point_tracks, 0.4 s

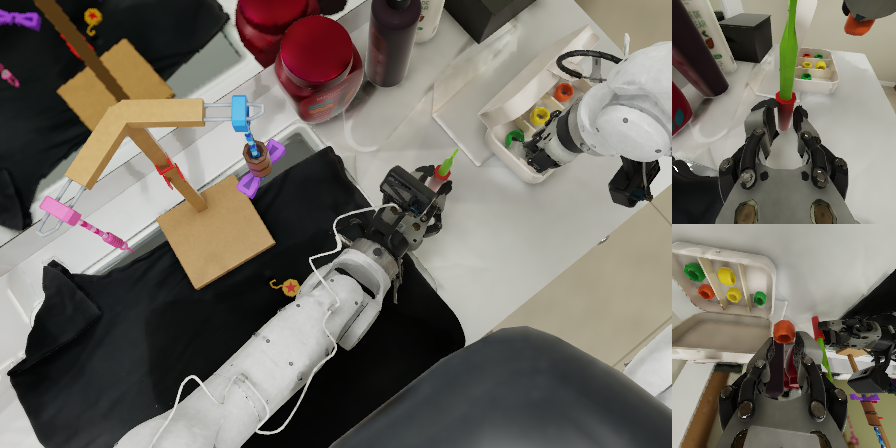R 268 -103 873, -18 7 98, -61 78 -17, 27. L 149 -63 953, 60 -72 35, 79 59 -15, 20. Camera 980, 0 -21 -98
0: (581.2, 129.1, 0.755)
1: (541.9, 135.2, 0.877)
2: (522.7, 161.4, 0.869)
10: (389.9, 240.0, 0.911)
11: (447.1, 189.4, 0.950)
12: (424.9, 173.7, 0.956)

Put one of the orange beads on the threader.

0: (572.3, 127.8, 0.736)
1: (527.0, 142.1, 0.855)
2: (518.9, 153.6, 0.852)
10: (390.1, 240.1, 0.911)
11: (441.6, 185.5, 0.951)
12: (430.7, 177.7, 0.954)
